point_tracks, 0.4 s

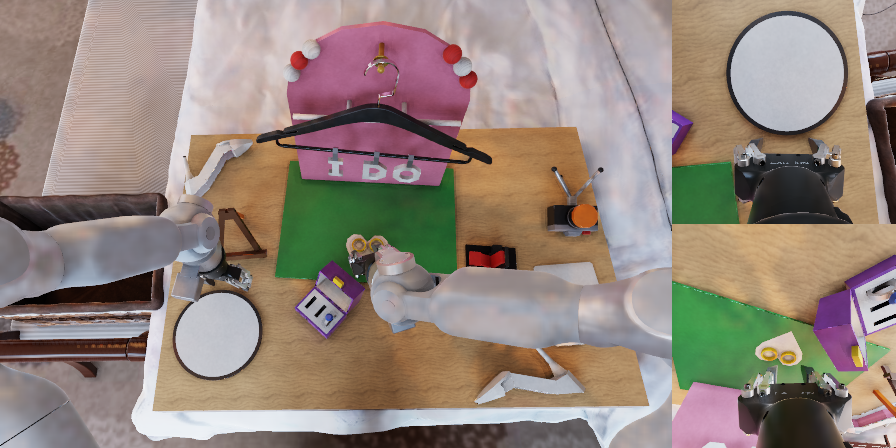R 60 55 1008, -14 -17 97, -96 26 -10, 39. L -232 137 1036, 3 41 91, -98 -14 10, 75. Camera 1077, -2 -41 -91
0: (376.9, 264.5, 0.892)
1: (377.3, 246.3, 1.011)
2: (350.8, 253.6, 1.006)
10: (215.7, 268.3, 0.927)
11: (209.4, 283.0, 1.041)
12: (251.2, 289.7, 1.031)

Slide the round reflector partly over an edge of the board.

0: (377.0, 264.4, 0.892)
1: (377.3, 246.2, 1.011)
2: (350.9, 253.5, 1.006)
10: (214.1, 271.2, 0.925)
11: (207.8, 285.5, 1.039)
12: (249.6, 292.2, 1.030)
